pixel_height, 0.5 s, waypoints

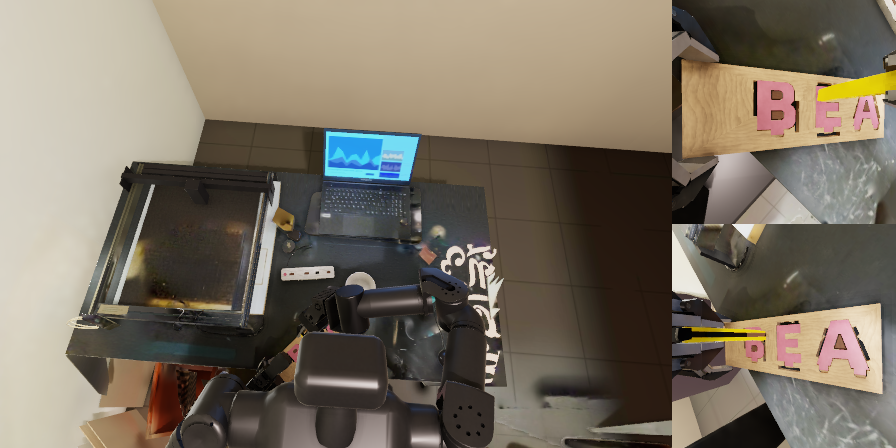R -80 1246 169, -37 85 -37, 69 -1 -73, 15. L -153 1362 70, 34 87 34, 70 0 -72, 93. Camera 1363, 2 91 41, 100 -2 0

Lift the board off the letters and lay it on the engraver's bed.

R356311175501549497485 L282372020499500500459
